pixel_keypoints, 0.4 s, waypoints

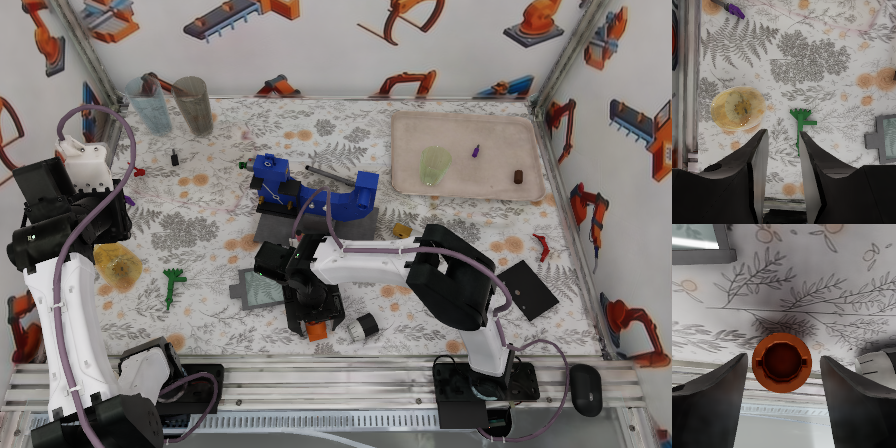R -40 208 947, -1 49 87, 98 -17 11, 59. L -385 -5 820, -8 -27 96, 100 -7 6, 25. Camera 954, 2 -49 -87

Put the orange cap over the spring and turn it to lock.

R478621500462656500496646500 L256527500297495500272497500
